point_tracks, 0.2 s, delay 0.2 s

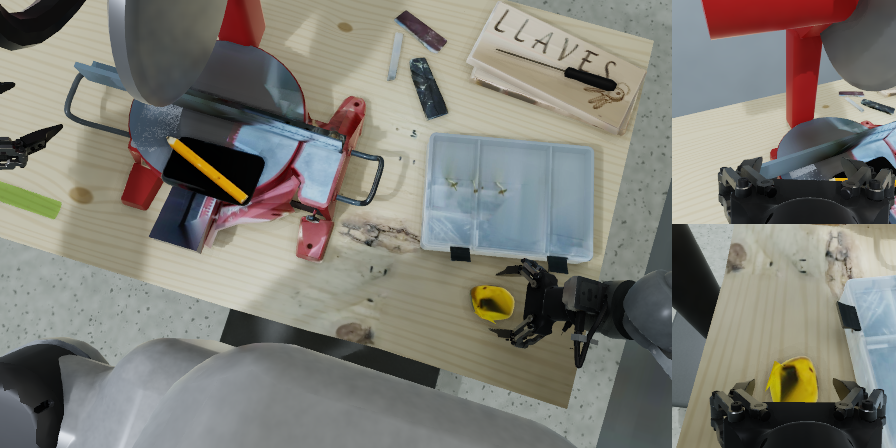R 262 128 976, -44 10 89, 18 -96 20, 89. L -383 -150 758, 53 -48 70, 76 63 -15, 89. Camera 1020, 0 -20 -98
0: (551.8, 303.6, 0.870)
1: (491.4, 335.5, 0.966)
2: (499.8, 269.5, 0.987)
10: (-59.4, 142.6, 0.674)
11: (64.4, 132.5, 0.749)
12: (5.4, 81.0, 0.766)

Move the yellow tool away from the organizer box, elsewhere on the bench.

0: (549.6, 304.5, 0.878)
1: (489.9, 336.1, 0.974)
2: (498.3, 270.6, 0.995)
